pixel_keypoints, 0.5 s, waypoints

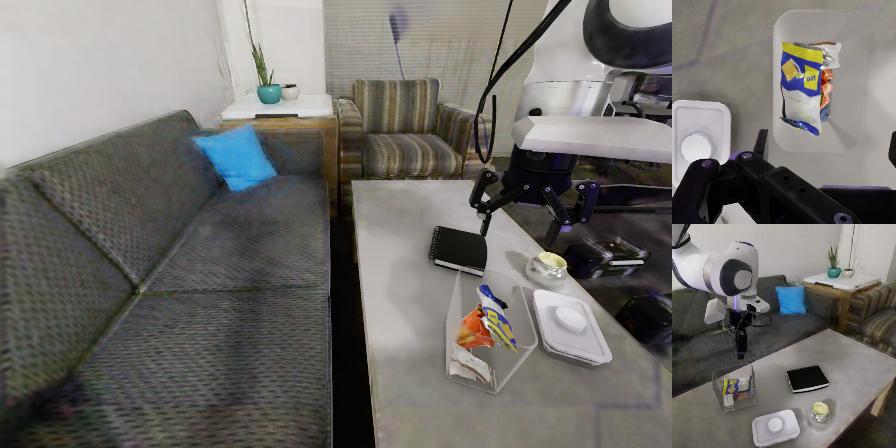R 280 26 420, -5 92 39, -94 -17 29, 87. Camera 508, -1 -84 -55

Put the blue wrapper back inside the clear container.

R701410508716533508637514509
